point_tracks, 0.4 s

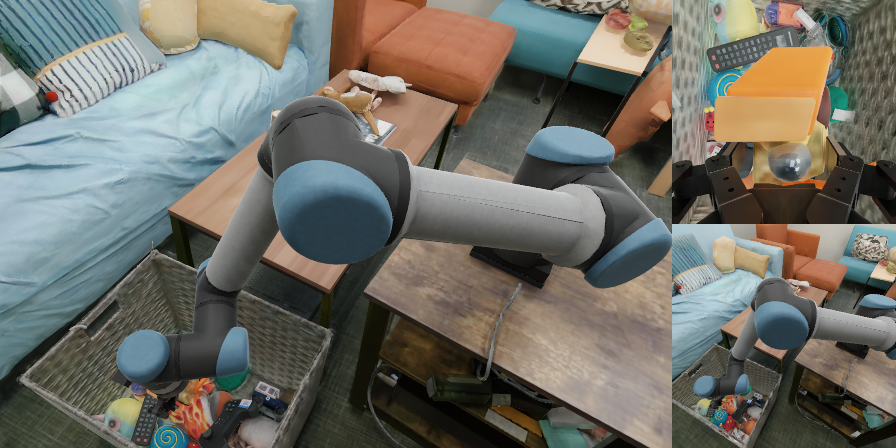R -325 346 895, -9 51 86, 34 -79 50, 68. Camera 725, 7 -70 -71
0: (169.1, 375.9, 0.792)
1: (171.9, 408.0, 0.873)
2: (193.7, 366.9, 0.917)

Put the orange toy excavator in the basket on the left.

0: (181.4, 408.0, 0.882)
1: (187.4, 425.5, 0.972)
2: (198.1, 404.1, 0.997)
